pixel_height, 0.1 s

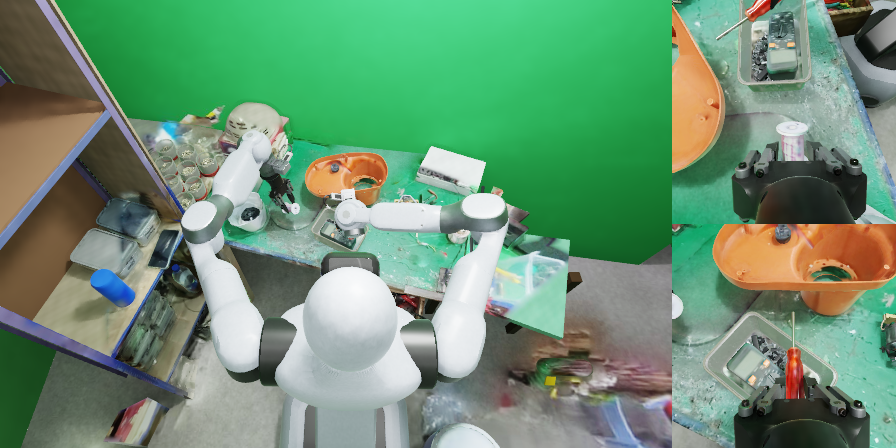R 36 1208 725, 2 91 42, 99 -8 13, 23. L -180 1213 813, 27 95 -15, -49 0 -87, 39. Camera 1310, -1 85 52, 100 1 0

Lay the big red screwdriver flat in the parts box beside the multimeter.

R349225109499481498477 L290208097500500500461
